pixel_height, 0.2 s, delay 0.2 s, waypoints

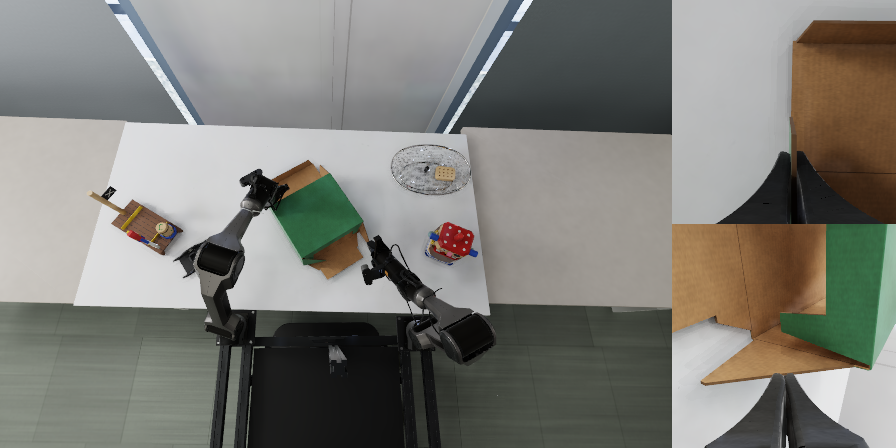R 148 1011 270, -39 58 71, -28 -82 51, 0. L -214 1016 423, -16 97 20, 84 3 55, 3. Camera 1108, 3 95 32, 100 -3 0

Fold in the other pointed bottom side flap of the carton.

R378238077500501500500 L266203086498508507497
